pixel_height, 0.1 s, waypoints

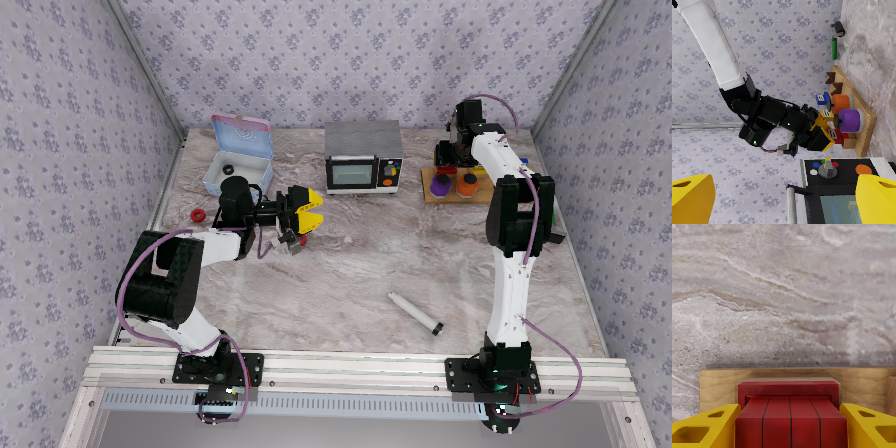R 304 831 726, -2 87 49, 100 4 -2, 46. L -59 710 477, 99 4 9, -4 100 -1, 65. Camera 906, -2 85 53, 100 2 0

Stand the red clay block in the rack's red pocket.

R448161070501500499491 L318210196500500500501
